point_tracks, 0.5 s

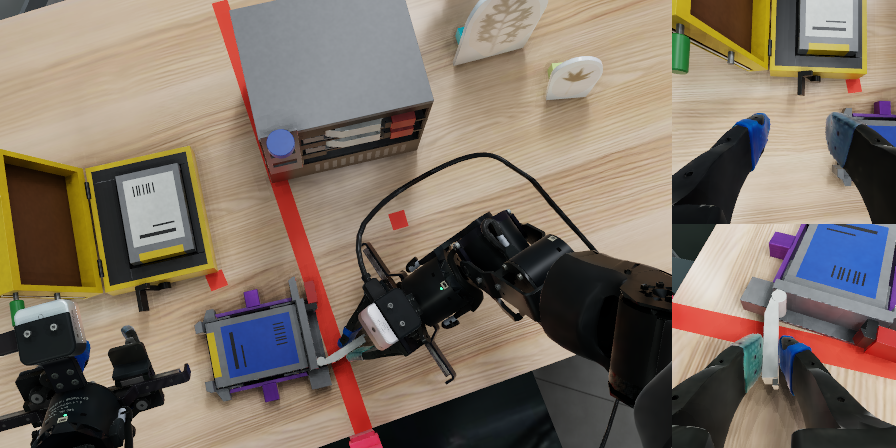R 13 136 793, -73 56 40, -54 -82 18, 8. L -212 109 674, -13 -43 89, 97 -26 2, 38. Camera 817, 0 -22 -98
0: (433.9, 291.0, 0.746)
1: (354.9, 360.4, 0.791)
2: (340.7, 338.1, 0.796)
10: (83.0, 430.2, 0.567)
11: (136.2, 333.8, 0.675)
12: (75.5, 350.1, 0.673)

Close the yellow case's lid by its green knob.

0: (433.9, 291.1, 0.746)
1: (352.8, 357.2, 0.791)
2: (342.8, 341.5, 0.795)
10: (16.1, 470.3, 0.566)
11: (73.1, 353.5, 0.665)
12: (10.5, 368.8, 0.663)
